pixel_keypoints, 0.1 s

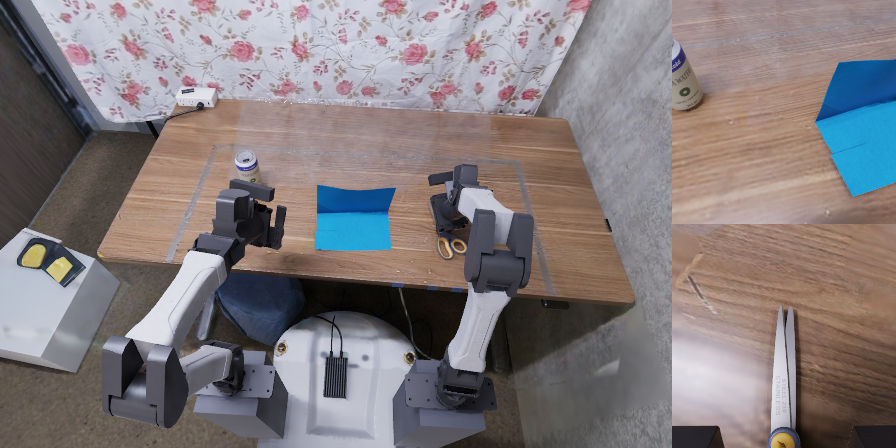R 306 20 1085, -8 15 99, 98 -16 10, 21. L -169 17 925, 25 -30 92, 95 25 -18, 74. Camera 918, -1 -57 -82

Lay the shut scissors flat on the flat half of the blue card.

R624494481604505484610503482 L409536500448516501416503499
